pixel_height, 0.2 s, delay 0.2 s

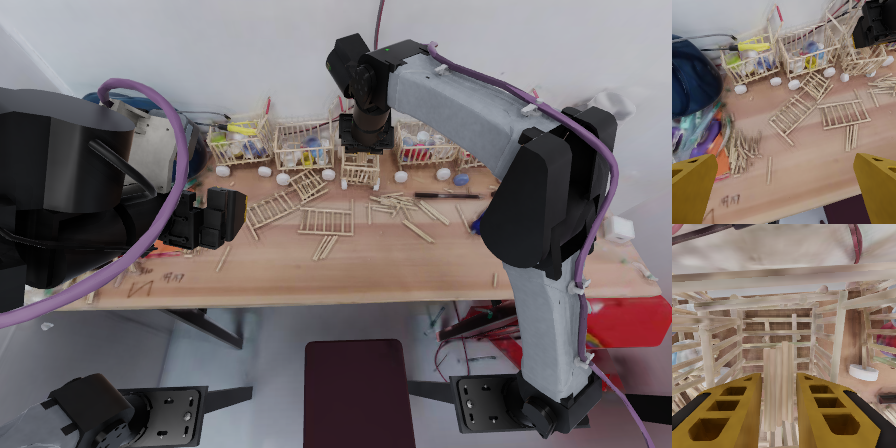R 70 454 429, 3 94 35, 100 -1 -3, 20. L -170 308 208, 16 68 72, 98 1 -22, 93. Camera 540, 3 88 47, 100 -3 0

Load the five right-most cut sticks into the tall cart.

R363145098502500501515 L197193232500500500501
